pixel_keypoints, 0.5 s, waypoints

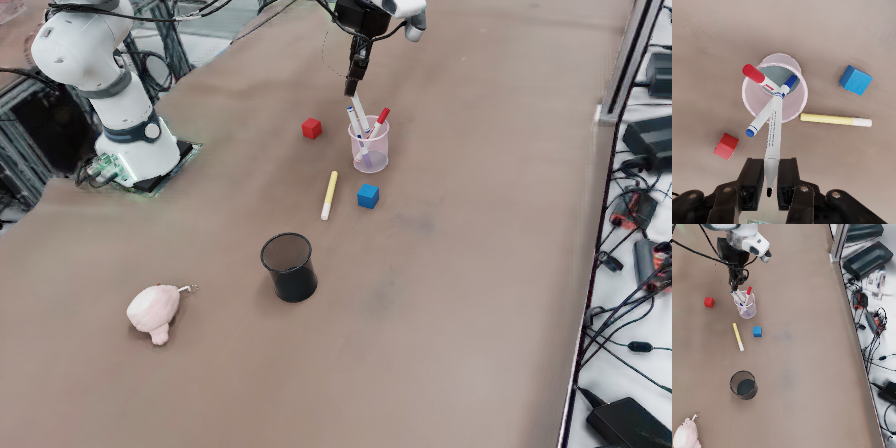R 30 -280 976, -21 61 76, -6 77 -64, 12. Camera 744, -12 -67 -74

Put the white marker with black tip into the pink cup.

R542261551527333540527342547
